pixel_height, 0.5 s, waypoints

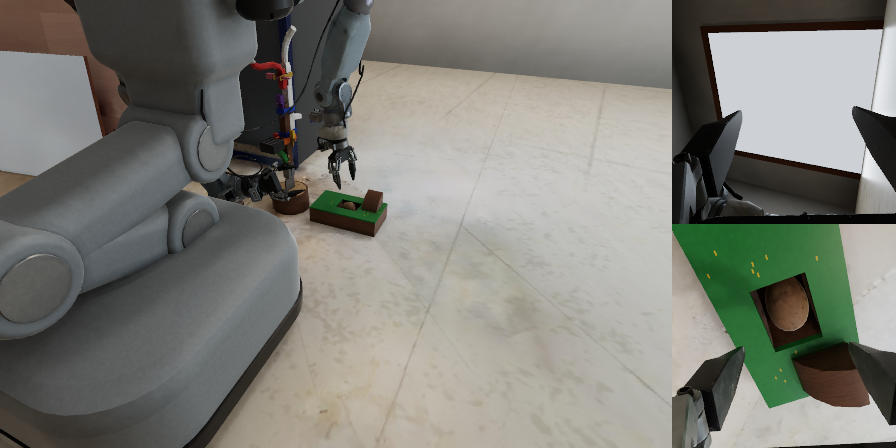R 36 614 1163, 18 98 -4, 64 -9 77, 70. L -104 521 1008, 87 -34 -37, 31 94 -14, 72. Camera 755, 0 56 83, 100 0 0

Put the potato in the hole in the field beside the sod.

done
